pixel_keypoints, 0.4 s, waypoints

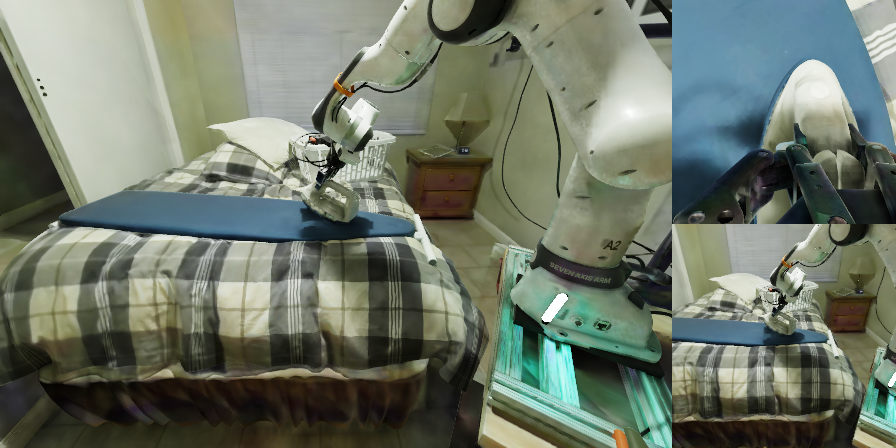R -59 -149 1013, -47 64 60, 47 -39 79, 32. Camera 493, 1 -89 -46

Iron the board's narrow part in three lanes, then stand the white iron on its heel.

R476404564467443575470442548
